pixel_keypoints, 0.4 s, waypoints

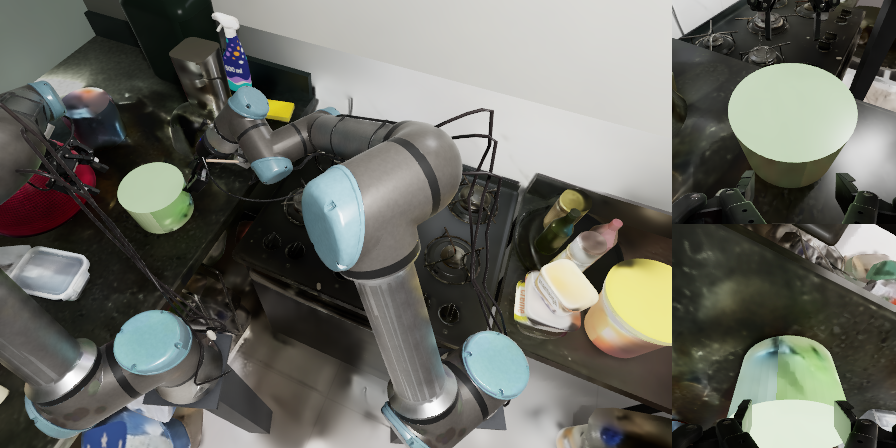R -369 -115 1004, -64 43 63, 2 84 -54, 70. L -596 -110 1004, 65 40 65, 2 84 -55, 70. Camera 1030, 0 -54 -84

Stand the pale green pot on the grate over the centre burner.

R377406526 L224411526270465526279427521
